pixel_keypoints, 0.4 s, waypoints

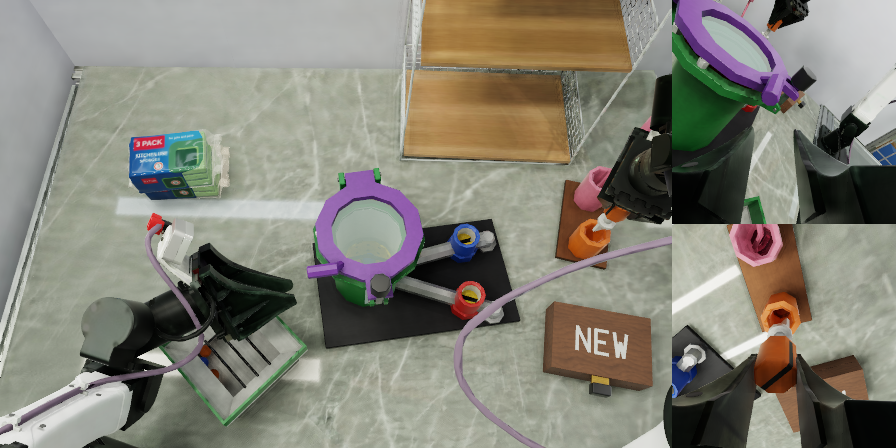R 401 -29 788, 26 3 97, 86 44 -24, 30. L -70 84 711, 90 -43 4, 22 38 -90, 31. Camera 869, -3 -43 -90

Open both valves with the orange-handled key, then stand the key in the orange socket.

R802465526773469518787478527 L359661500448615497443583503
